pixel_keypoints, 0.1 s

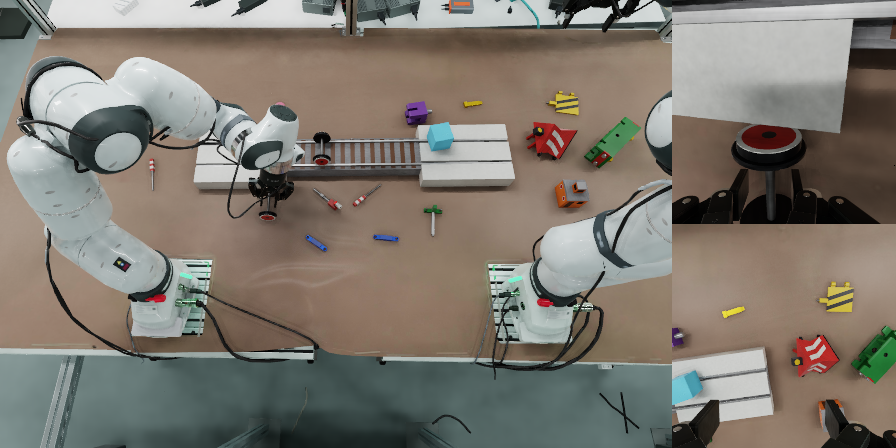R 600 -475 964, 1 40 92, 99 13 -6, 88. L -210 -67 1234, -24 57 79, 97 9 22, 38. Camera 1157, -2 -36 -93

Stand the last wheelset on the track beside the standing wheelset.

L437429500441469499425466501
